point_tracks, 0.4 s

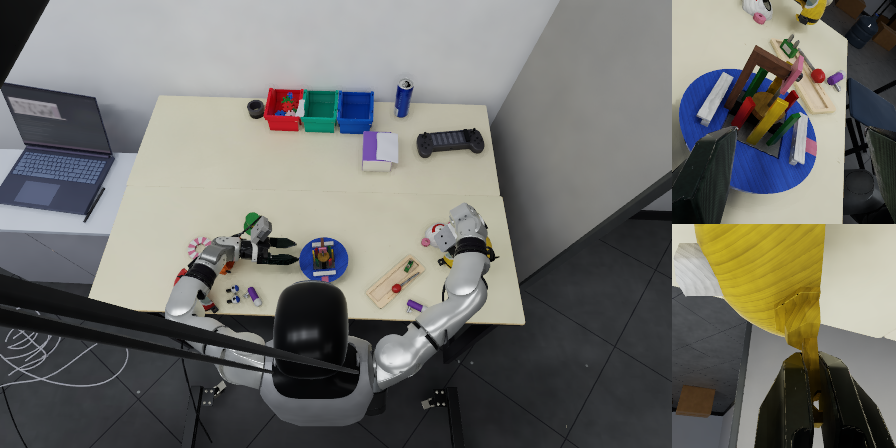R 364 27 1012, 48 26 84, -35 -82 45, 6. L -110 71 1013, 97 5 25, 19 52 -83, 64. Camera 1058, -2 -47 -88
0: (468.2, 222.4, 0.912)
1: (480.3, 239.0, 1.006)
2: (475.1, 230.4, 1.018)
10: (245.4, 249.7, 0.983)
11: (294.8, 261.3, 0.978)
12: (291.7, 242.2, 1.048)

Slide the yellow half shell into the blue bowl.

0: (468.1, 221.4, 0.910)
1: (479.5, 236.7, 1.006)
2: (475.5, 230.1, 1.015)
10: (245.5, 249.6, 0.983)
11: (294.9, 261.2, 0.978)
12: (291.7, 242.1, 1.048)
